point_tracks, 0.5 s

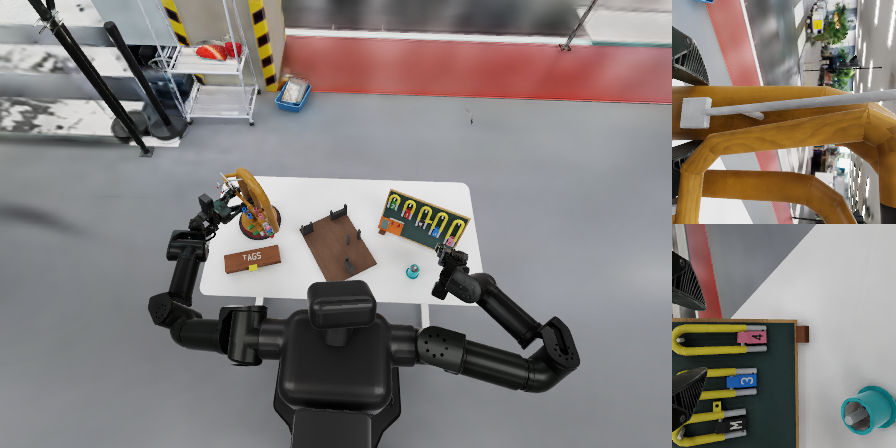R 437 93 1315, 30 -21 93, -90 -38 21, 55. L -350 -129 1397, 62 -60 51, 78 55 -29, 49. Camera 1415, -1 -47 -88
0: (451.9, 258.3, 1.203)
1: (461.3, 252.7, 1.307)
2: (442.1, 244.8, 1.322)
10: (225.7, 209.1, 1.336)
11: (255.1, 196.3, 1.387)
12: (242.8, 187.2, 1.407)

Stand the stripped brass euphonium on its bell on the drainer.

0: (452.0, 258.4, 1.203)
1: (461.4, 252.8, 1.307)
2: (442.2, 244.9, 1.322)
10: (226.6, 211.8, 1.351)
11: (253.5, 197.5, 1.406)
12: (245.7, 191.7, 1.419)
